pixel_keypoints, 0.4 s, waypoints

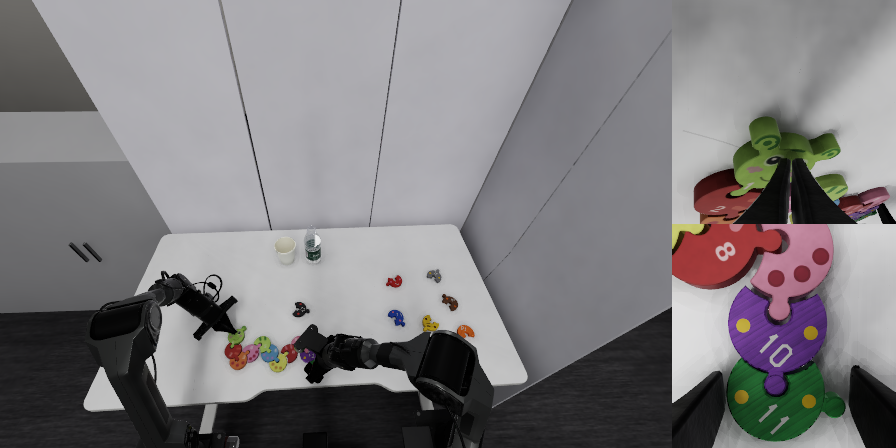R -48 388 827, -32 46 82, 60 -57 56, 68. L -312 320 870, 51 70 50, 66 -69 30, 0. Camera 880, 1 -69 -72

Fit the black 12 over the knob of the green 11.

R497688477473710483491675478 L368626502400655502395663502
